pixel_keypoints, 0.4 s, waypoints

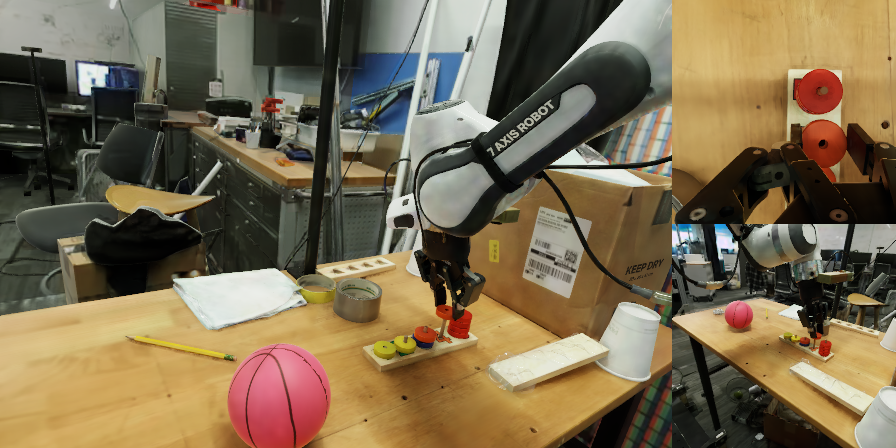R 195 141 718, 17 88 45, 51 31 -80, 35. Camera 406, 10 -95 -30

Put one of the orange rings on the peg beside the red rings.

R608536504603616497622634508
